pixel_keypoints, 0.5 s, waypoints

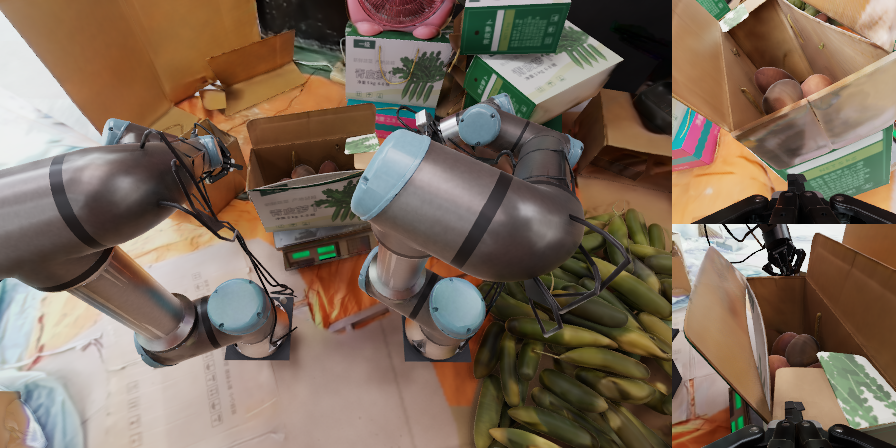R 121 -166 938, -80 26 55, 4 -88 47, 0. L -280 -161 1008, 70 12 70, -14 99 -3, 0. Camera 1128, -2 -47 -88

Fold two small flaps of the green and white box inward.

R587381500545413498545400502 L363435552406436531405431535
